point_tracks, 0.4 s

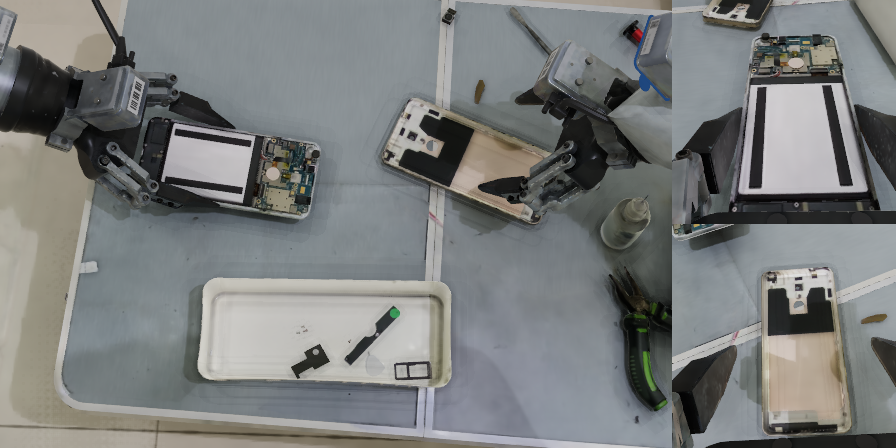R 141 -68 890, -58 3 82, 41 -85 32, 88. L -101 -51 907, 83 30 47, -15 93 -33, 72. Camera 872, 1 -34 -94
0: (614.4, 128.8, 0.792)
1: (478.9, 197.8, 0.873)
2: (524.3, 92.3, 0.908)
10: (88.0, 116.9, 0.851)
11: (209.0, 214.0, 0.892)
12: (228.4, 117.0, 0.922)

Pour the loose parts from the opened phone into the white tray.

0: (614.8, 128.8, 0.793)
1: (479.1, 198.0, 0.873)
2: (524.7, 92.0, 0.908)
10: (88.0, 121.8, 0.870)
11: (211.4, 203.8, 0.912)
12: (224.8, 127.9, 0.936)
